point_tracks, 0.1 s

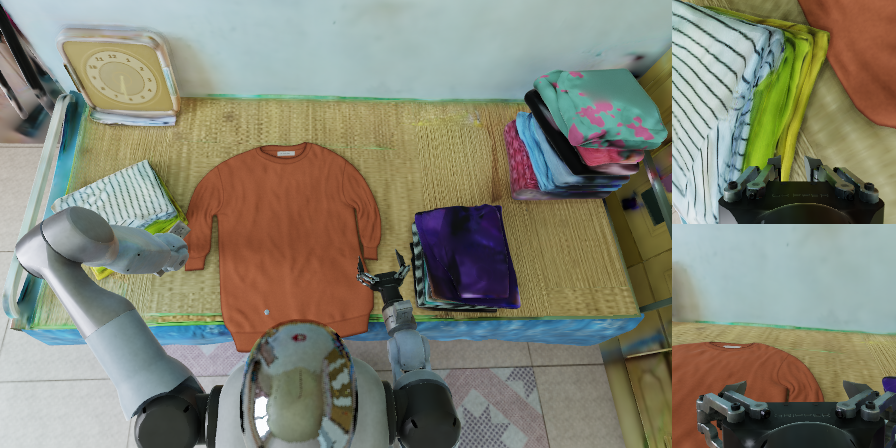R 115 78 1233, -20 -76 62, 98 -16 12, 103. L -572 72 1339, -52 1 85, 63 67 38, 26. Camera 1318, 6 -40 -91
0: (388.5, 287.9, 1.159)
1: (355.5, 255.4, 1.225)
2: (397.9, 247.9, 1.240)
10: (156.0, 249.0, 1.237)
11: (155.3, 252.4, 1.348)
12: (143.4, 242.6, 1.331)

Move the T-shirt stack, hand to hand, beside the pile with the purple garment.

10: (155.6, 249.3, 1.243)
11: (155.0, 252.7, 1.354)
12: (143.1, 242.9, 1.337)
